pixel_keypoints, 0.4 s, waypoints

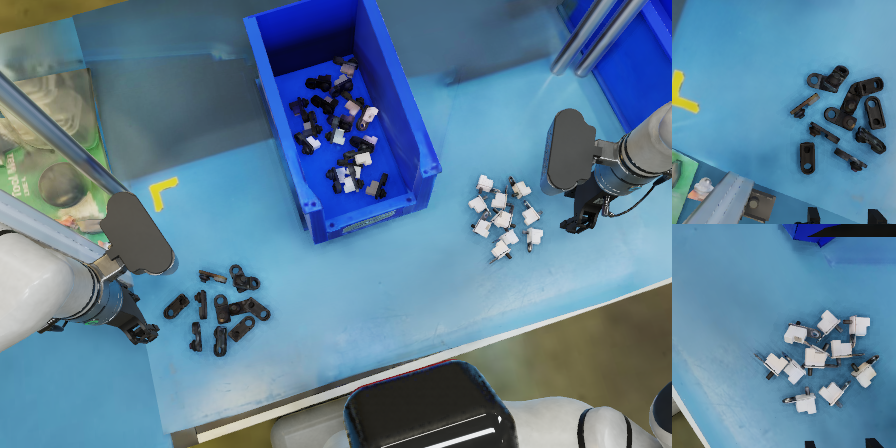R 347 -23 828, 0 27 96, 24 -94 26, 44. L -263 122 753, 0 27 96, 60 77 -22, 44. Camera 908, 0 -27 -96

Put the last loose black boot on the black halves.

done
